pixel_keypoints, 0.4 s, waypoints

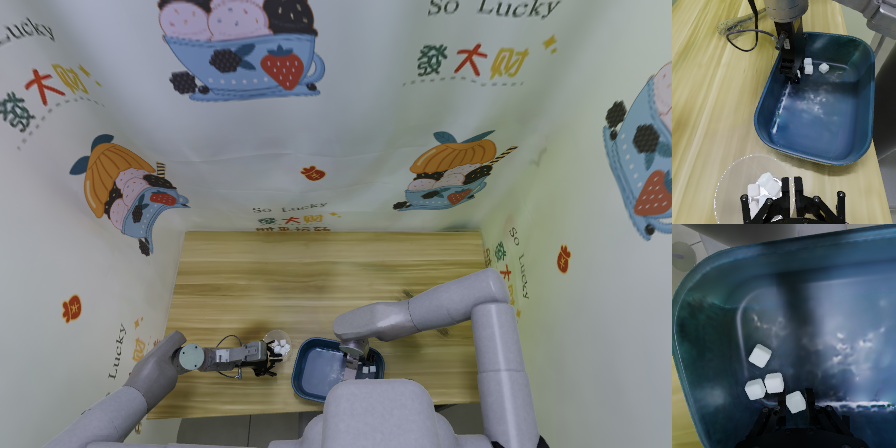R 69 396 1210, 9 53 84, -96 -18 22, 20. L -160 366 1140, 76 18 62, 11 91 -41, 5. Camera 1272, -2 -47 -88

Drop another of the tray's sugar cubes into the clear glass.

R521675477522703474514694475 L402701500442705501442695499
